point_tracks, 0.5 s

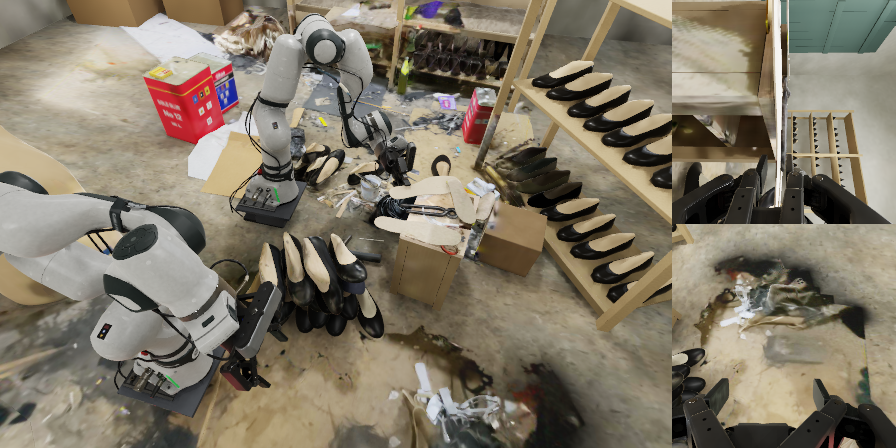R -114 265 712, 48 69 54, -27 70 -66, 89. L 251 -136 1332, 26 72 -65, 0 -67 -74, 24. Camera 1233, 0 -67 -74
0: (236.8, 328.8, 0.647)
1: (286.3, 336.8, 0.748)
2: (265.0, 391.2, 0.676)
10: (394.1, 165.4, 1.409)
11: (407.1, 181.4, 1.315)
12: (405.4, 190.6, 1.348)

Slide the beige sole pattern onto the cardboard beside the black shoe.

10: (394.6, 166.5, 1.407)
11: (407.3, 185.1, 1.322)
12: (406.5, 189.3, 1.337)
